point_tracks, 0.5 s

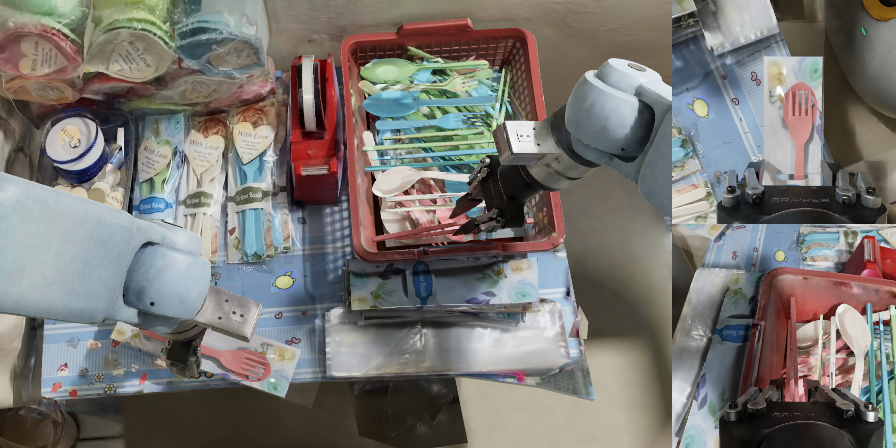R 155 0 1072, -41 37 83, -17 -93 33, 22. L -161 148 1038, 0 34 94, -33 89 -32, 61. Camera 1078, 0 -34 -94
0: (511.8, 185.4, 0.972)
1: (460.5, 239.4, 1.065)
2: (453.4, 208.8, 1.079)
10: (190.0, 320.9, 0.925)
11: (193.7, 374.2, 1.025)
12: (218.3, 313.3, 1.051)

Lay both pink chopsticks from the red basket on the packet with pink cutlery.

0: (510.9, 187.7, 0.975)
1: (459.7, 241.4, 1.067)
2: (452.7, 210.9, 1.081)
10: (189.3, 320.5, 0.917)
11: (195.3, 369.6, 1.018)
12: (216.0, 317.9, 1.040)
